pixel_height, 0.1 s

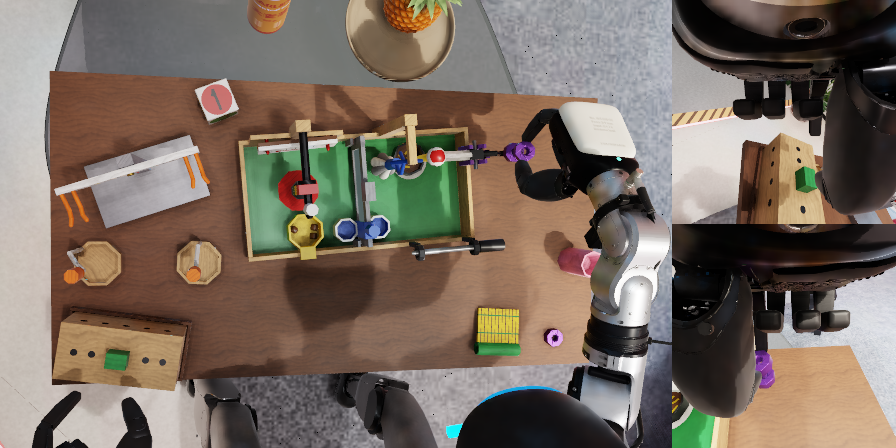R 409 758 66, -5 100 5, -18 4 -98, 25, tips -30 -75 204, -28 -117 214, -11 -72 124, 12 -75 124, 33 -86 130. L -151 710 -242, 12 71 70, -99 0 17, 47, tips 3 71 202, 4 136 209, 10 76 122, 32 81 120, 54 87 122. Camera 1016, 18 98 -5, 98 -18 0

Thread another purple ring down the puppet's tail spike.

R523150260501499501475t500501500i500500500r500500500 L100404306500500500505t500500500i500499500
